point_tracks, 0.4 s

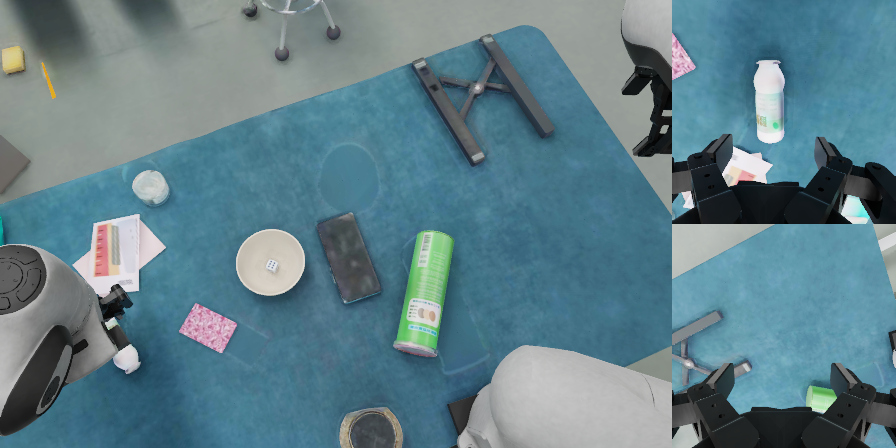R 388 -134 670, 0 36 93, -5 93 -36, 85. L -367 157 781, -19 32 93, -79 51 -34, 72. Camera 891, 0 -36 -93
0: (696.9, 58.6, 0.558)
1: (630.2, 86.2, 0.689)
2: (643.6, 155.7, 0.651)
10: (69.2, 315.2, 0.670)
11: (62.3, 346.2, 0.765)
12: (120.3, 310.6, 0.796)

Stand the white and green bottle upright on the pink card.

0: (696.9, 58.7, 0.558)
1: (630.2, 86.1, 0.689)
2: (643.5, 155.8, 0.651)
10: (102.7, 333.9, 0.709)
11: (81.7, 359.7, 0.798)
12: (137.4, 325.9, 0.837)
